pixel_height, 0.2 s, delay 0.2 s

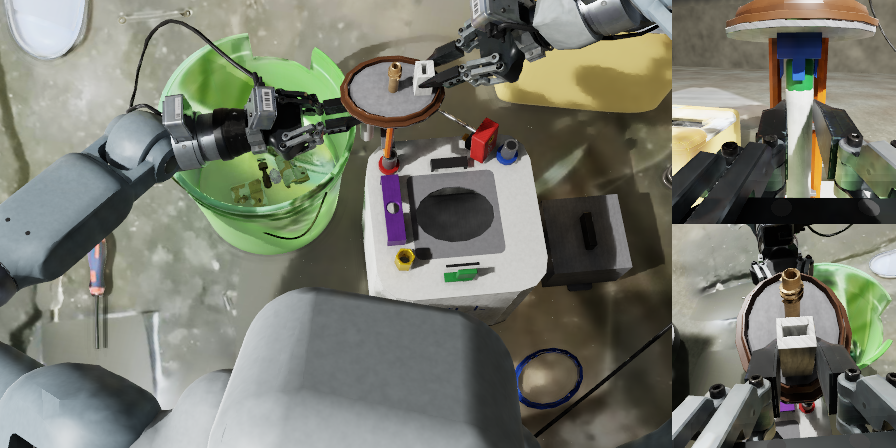R 107 889 490, -77 63 -5, -5 2 100, 22. L 34 972 483, 98 -15 11, 11 -2 -99, 16. Camera 1450, 0 95 32, 100 0 0

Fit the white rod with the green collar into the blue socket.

R426069558500494499478 L362109475501506500484
